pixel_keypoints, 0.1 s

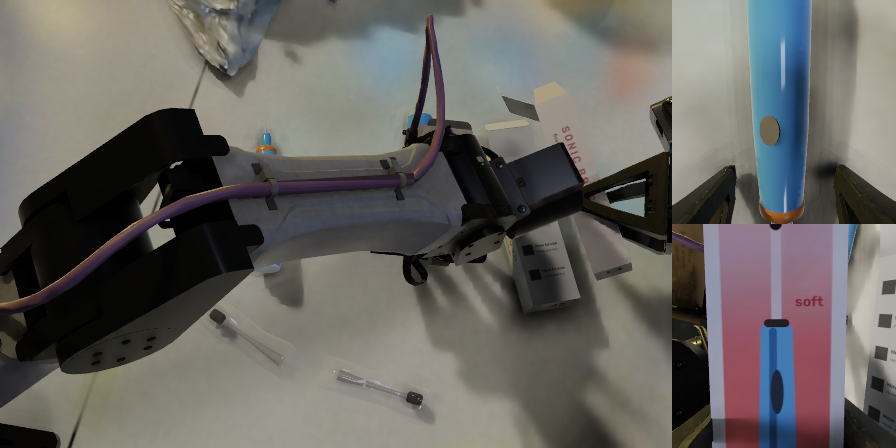R 224 -17 654, -92 -4 39, 38 19 91, 49. L 85 -3 764, -5 -2 100, 99 9 5, 52. Camera 724, 7 -35 -93

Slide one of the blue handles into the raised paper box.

R884477500750459503755482497 L602501504613504503548494503
